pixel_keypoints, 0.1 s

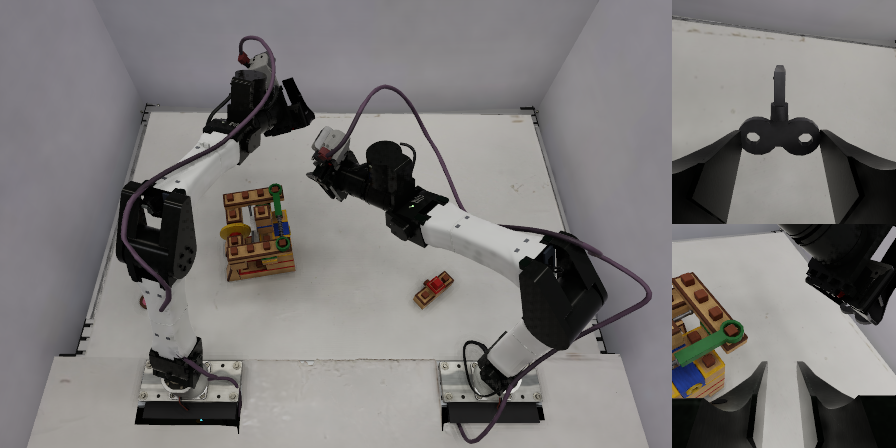R -40 -105 877, -81 -38 44, 50 -85 18, 24. L -89 -242 1003, 39 -47 79, 86 -11 -49, 66. Camera 965, 1 -49 -87

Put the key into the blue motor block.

R532456488476421478492394479 L444368462481328460466338447
